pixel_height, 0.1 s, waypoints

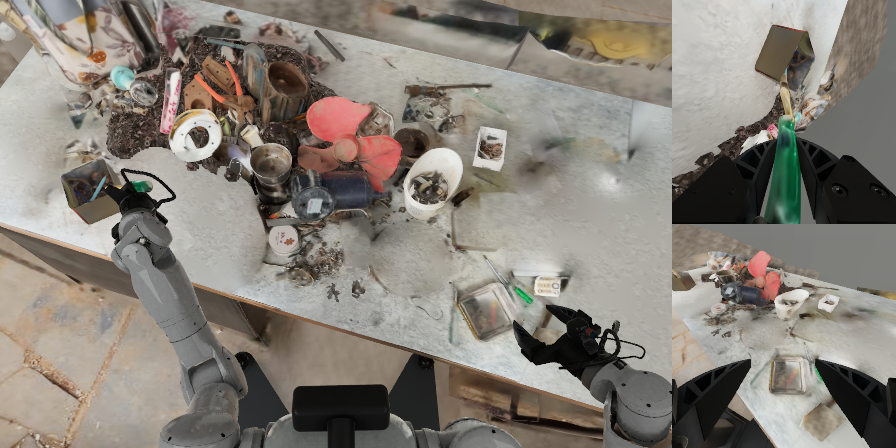R 413 985 253, -35 58 74, 91 2 41, 80. L -469 1014 578, -38 50 78, -63 -76 18, 28. Camera 1219, 0 90 43, 100 -1 0

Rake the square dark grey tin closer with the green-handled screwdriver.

L145192200498502500472
